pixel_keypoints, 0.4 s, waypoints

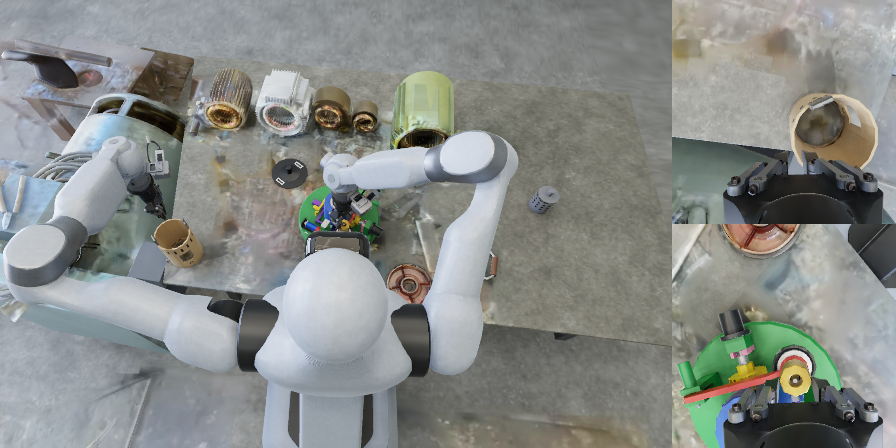R 23 1 1271, 1 44 90, -72 62 -30, 36. L -527 -26 1259, -2 46 89, 21 87 -45, 16. Camera 1291, 1 -46 -89

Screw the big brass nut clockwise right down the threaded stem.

R508472500511498495505503505 L315457500
